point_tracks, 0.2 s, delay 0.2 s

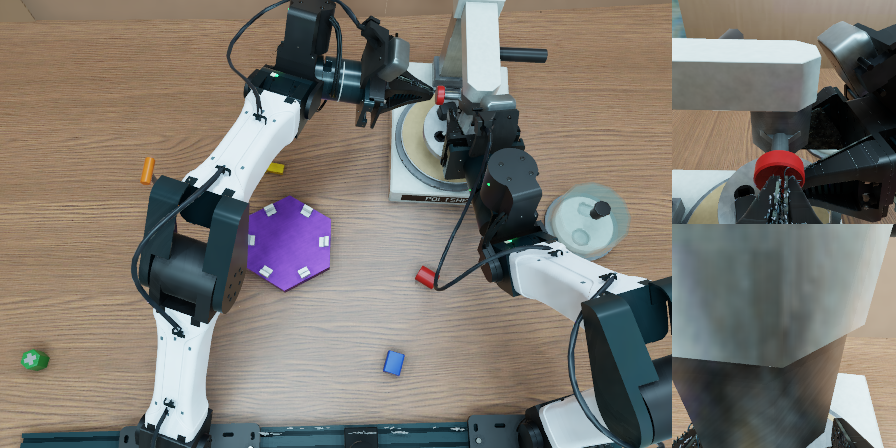R 197 -158 840, -9 -85 52, 100 -9 3, 50. L 121 -180 792, 98 12 13, -7 94 -34, 0. Camera 903, 1 -33 -94
0: (489.6, 182.4, 0.778)
1: (447.2, 117.6, 0.839)
2: (494.4, 113.7, 0.841)
10: (338.0, 79.9, 0.777)
11: (423.8, 99.3, 0.789)
12: (424.0, 86.8, 0.796)

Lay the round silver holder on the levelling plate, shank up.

0: (490.1, 181.0, 0.778)
1: (445.9, 116.7, 0.838)
2: (493.4, 112.0, 0.841)
10: (338.1, 78.8, 0.777)
11: (423.6, 97.2, 0.791)
12: (423.6, 84.7, 0.798)
